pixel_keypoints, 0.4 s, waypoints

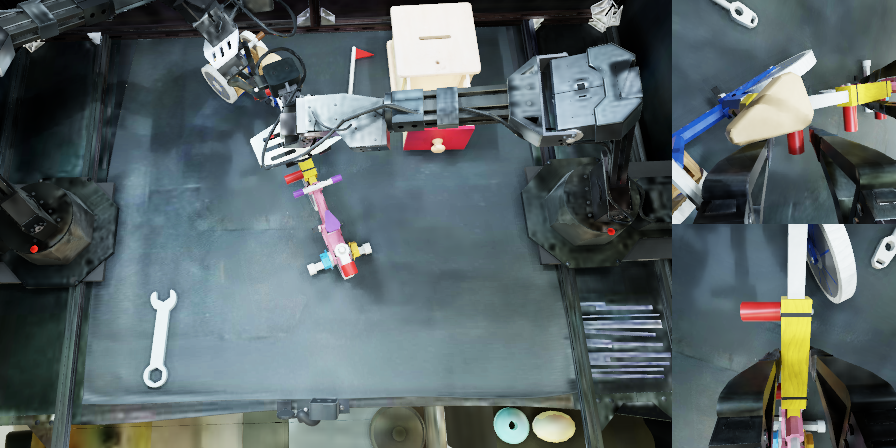R -58 -122 868, -13 3 99, 92 -37 13, 21. L -131 -229 891, 55 53 65, 25 64 -73, 29. Camera 914, -1 -30 -95

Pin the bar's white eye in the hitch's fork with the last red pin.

R471370500448401499484380502 L371214493422306491418284496
